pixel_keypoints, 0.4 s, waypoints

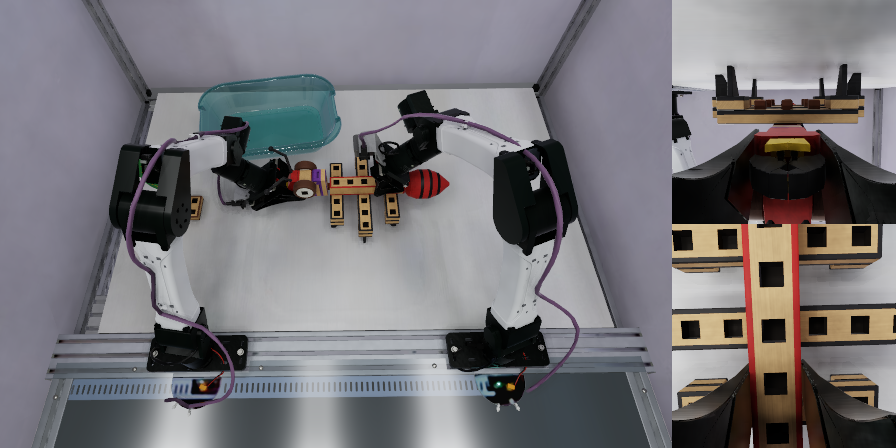R 96 -89 951, -68 36 63, -3 -88 48, 31. L -87 -81 958, 70 33 63, 0 -88 47, 44. Camera 872, -1 -48 -88

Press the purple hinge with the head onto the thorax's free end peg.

R572419512531465505529445499 L428422485473437476472463483
